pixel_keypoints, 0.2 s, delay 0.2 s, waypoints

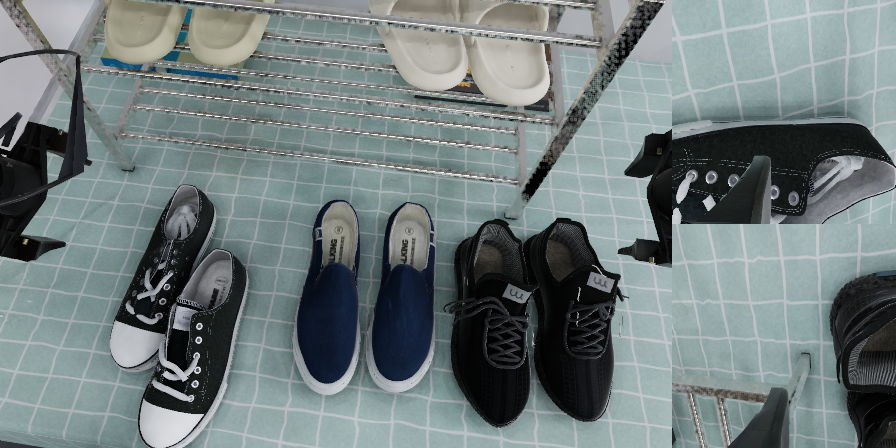R 350 -15 566, 1 19 98, -18 97 -18, 90. L -328 -28 587, 10 13 99, 24 -96 11, 96. Camera 690, 0 -46 -89

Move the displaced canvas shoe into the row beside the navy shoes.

R867440500802411500795552500 L214446534299433527255541522
